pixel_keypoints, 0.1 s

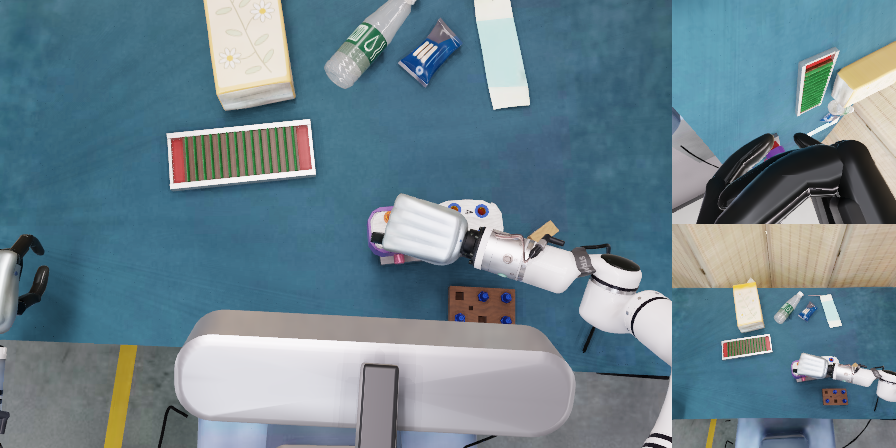R 92 25 1005, -29 37 88, -94 -27 -19, 11, tips -19 106 104, -41 118 136, -43 79 92, -54 79 74, -68 84 61. L -414 52 938, 62 -27 74, -6 -95 -30, 16, tips 28 98 114, 53 114 133, 49 78 87, 63 78 74, 72 83 55. Camera 1117, 0 -19 -98

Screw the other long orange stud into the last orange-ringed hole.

R592476497566526496554521498t500500501i500501500 L131598500207535499211574501t500500500i500500500r500500500
